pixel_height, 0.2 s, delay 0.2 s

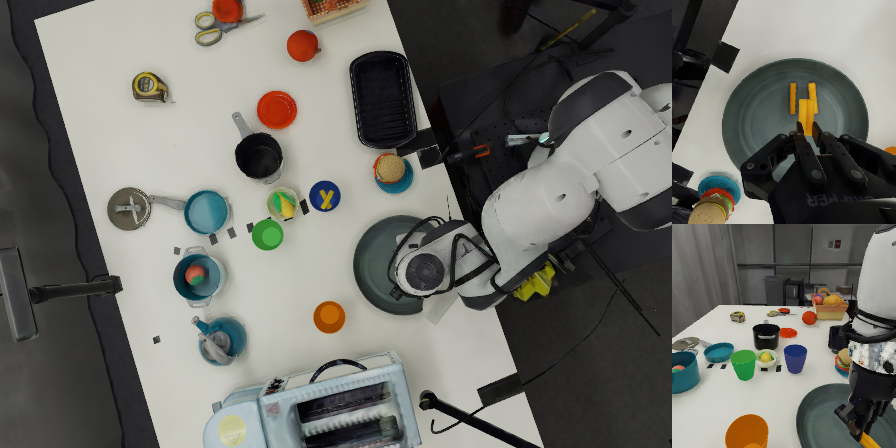R 178 1308 -21, 5 100 -3, -62 0 -79, 19. Camera 1369, 0 100 8, 100 0 0

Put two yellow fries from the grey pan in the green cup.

R406276068500498501481
